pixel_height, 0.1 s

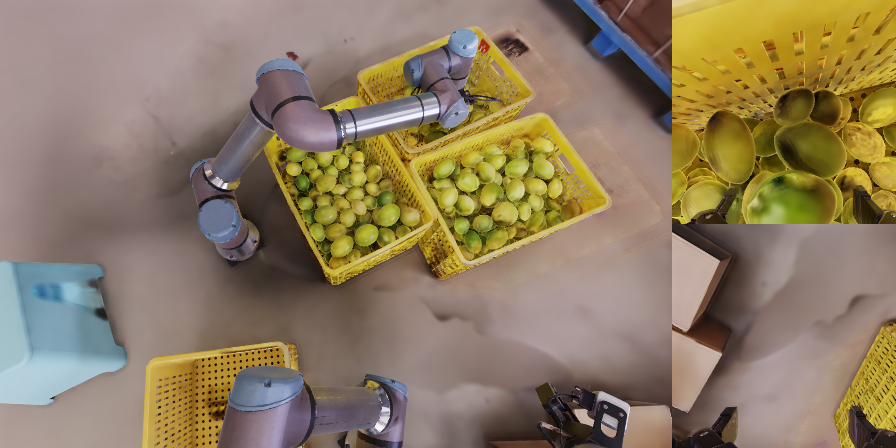R 438 729 -125, 39 87 29, -57 -2 82, 88. L 366 989 718, 11 99 -6, -97 9 -24, 88. Camera 1158, 0 95 32, 100 0 0

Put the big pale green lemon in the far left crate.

R566410429500500500501 L434111224511494491495
